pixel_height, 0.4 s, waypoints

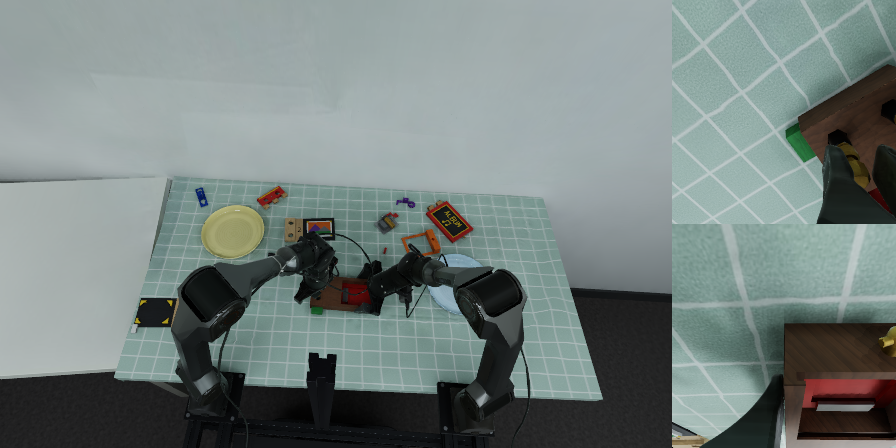R 95 1005 398, -50 87 4, -8 0 -100, 86. L -24 951 389, 0 100 0, 63 0 78, 24. Camera 1025, 2 85 53, 100 -3 0

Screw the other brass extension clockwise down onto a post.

R361295019500500500494 L318290076500477499493
